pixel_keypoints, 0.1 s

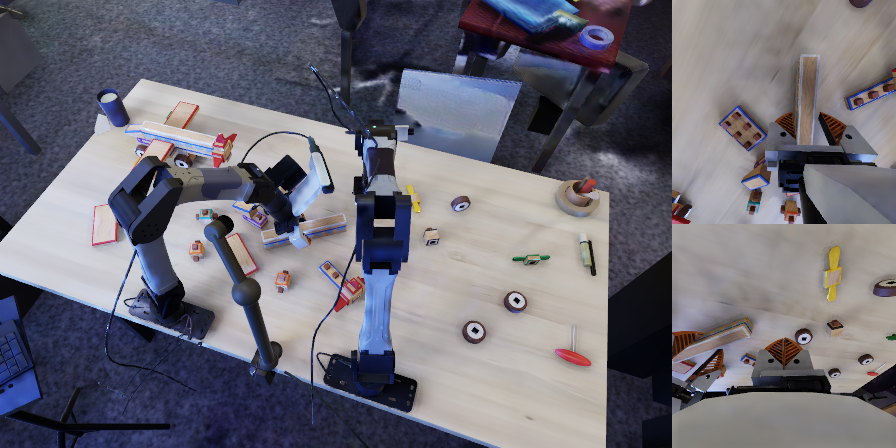R 102 -24 1136, 8 58 81, 100 0 -9, 0. L -89 16 1172, 36 42 84, 25 82 -52, 56. Camera 1037, 0 -53 -85

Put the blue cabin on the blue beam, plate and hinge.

R539441500536486500544486500 L445482510468532508461494511
